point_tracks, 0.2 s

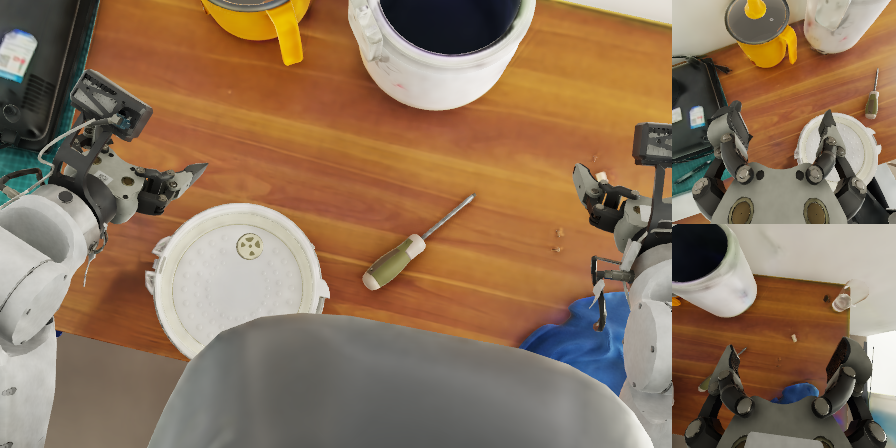R 319 -57 856, 7 -67 74, 100 7 -2, 121. L -190 -89 868, 40 -56 73, 85 53 -6, 98. Camera 1048, 0 -18 -98
0: (662.5, 249.3, 0.767)
1: (569.9, 165.7, 0.857)
2: (703.1, 175.4, 0.854)
10: (89.8, 201.4, 0.781)
11: (205.1, 170.3, 0.865)
12: (114.0, 113.1, 0.872)

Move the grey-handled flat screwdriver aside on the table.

10: (126.3, 205.8, 0.791)
11: (235.4, 177.2, 0.875)
12: (152.5, 121.4, 0.883)
